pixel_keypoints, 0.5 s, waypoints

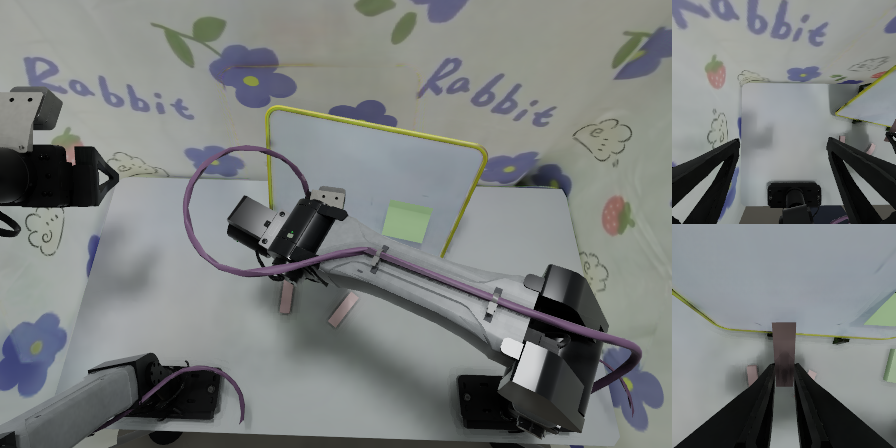R -21 38 605, 10 0 100, 99 14 -10, 18. L -343 -61 454, 3 -11 99, 100 1 -3, 89. Camera 708, -1 -36 -93

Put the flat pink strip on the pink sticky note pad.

R461560557461576538479578541 L148427500284431500200431500
